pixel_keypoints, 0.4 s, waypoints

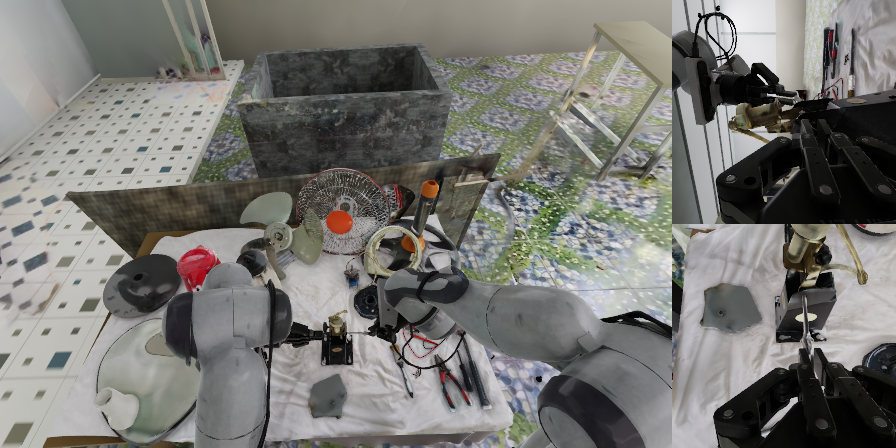R 111 321 999, -55 58 61, 1 -72 70, 10. L -53 339 1011, 100 0 -2, 2 69 72, 11. Camera 1108, -3 -69 -72

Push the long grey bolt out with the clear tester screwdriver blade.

R556636499531664505530655498 L437666500476667496475664504
